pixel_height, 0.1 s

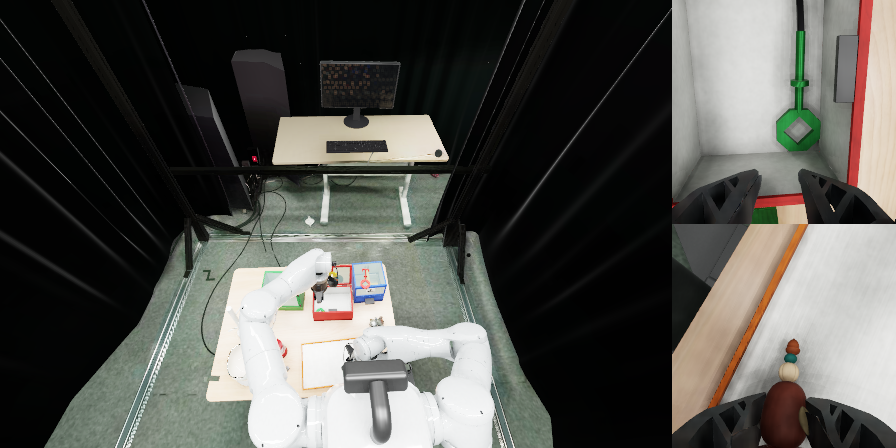R 58 1241 259, -22 97 -13, -51 1 86, 24. L -87 1155 532, -3 99 -12, 2 -12 -99, 21. Camera 1274, -1 77 64, 100 1 0

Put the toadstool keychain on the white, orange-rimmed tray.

R353371027500500500476 L319298118500500500499
